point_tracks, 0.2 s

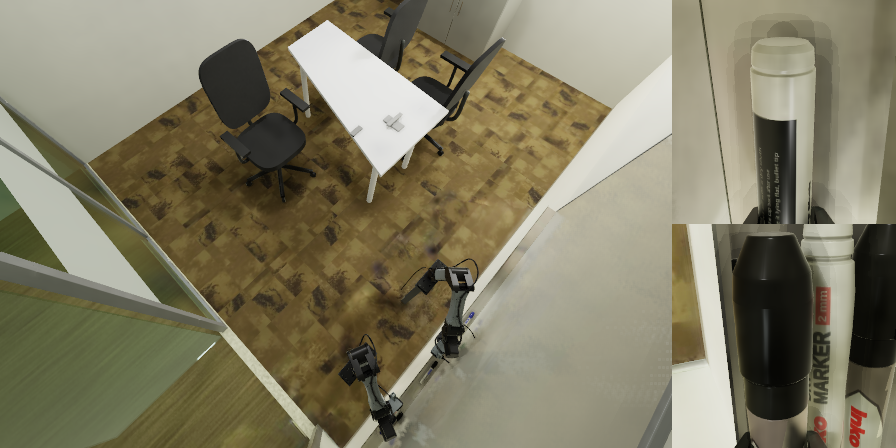R 238 907 1471, 29 58 76, 66 45 -60, 16. L 568 622 1600, 25 61 75, -65 -47 60, 15. Camera 1735, 0 -40 -92
0: (382.3, 414.7, 1.380)
1: (384.0, 414.8, 1.482)
2: (389.9, 421.0, 1.460)
10: (448.0, 338.2, 1.510)
11: (444.6, 343.8, 1.611)
12: (450.6, 348.6, 1.590)

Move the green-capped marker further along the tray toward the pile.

0: (382.1, 414.4, 1.381)
1: (383.9, 414.6, 1.482)
2: (389.3, 420.3, 1.463)
10: (448.0, 338.2, 1.510)
11: (444.9, 344.0, 1.610)
12: (450.3, 348.4, 1.591)
